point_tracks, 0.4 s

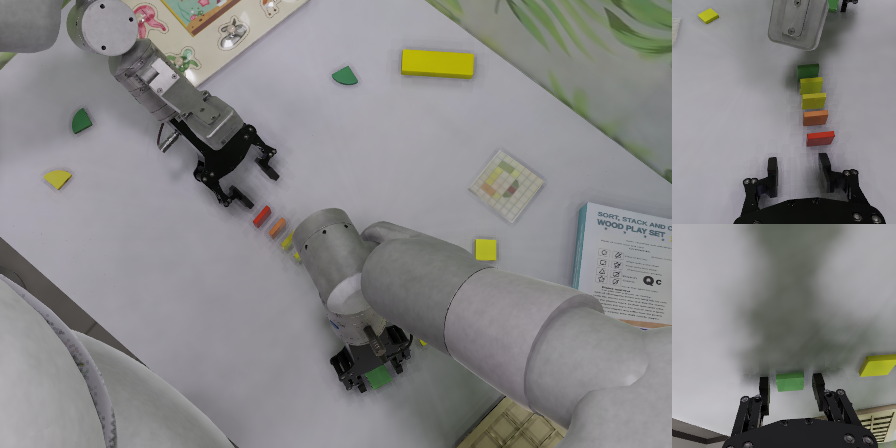R 48 171 975, 17 53 83, 89 -45 10, 40. L -99 -49 1018, 60 63 50, -65 75 -17, 39. Camera 1004, 0 -22 -98
0: (361.9, 326.6, 0.876)
1: (354.0, 382.7, 0.972)
2: (399.8, 358.7, 0.978)
10: (187.0, 115.2, 0.958)
11: (238.3, 201.6, 1.013)
12: (270.6, 165.6, 1.023)

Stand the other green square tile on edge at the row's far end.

0: (361.9, 326.5, 0.874)
1: (354.5, 382.4, 0.970)
2: (399.4, 358.9, 0.976)
10: (186.8, 115.3, 0.958)
11: (238.1, 201.7, 1.013)
12: (270.4, 165.6, 1.023)
